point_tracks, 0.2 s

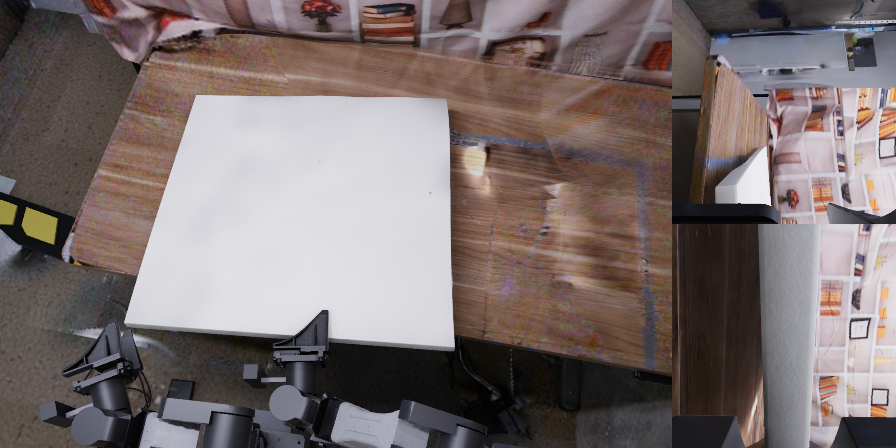R -20 181 1040, 0 -89 46, -7 -46 -89, 19. L -395 196 999, -38 -82 42, 1 -46 -89, 74. Camera 1139, 0 -40 -92
0: (325.4, 382.0, 0.984)
1: (326.6, 321.2, 1.057)
2: (324.8, 314.9, 1.022)
10: (136.4, 392.1, 0.948)
11: (113.0, 322.4, 0.958)
12: (130.4, 337.0, 1.041)

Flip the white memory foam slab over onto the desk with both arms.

0: (322.1, 379.2, 0.961)
1: (323.1, 314.9, 1.022)
2: (322.8, 311.8, 1.004)
10: (136.4, 392.1, 0.948)
11: (113.0, 322.4, 0.958)
12: (130.3, 337.0, 1.041)
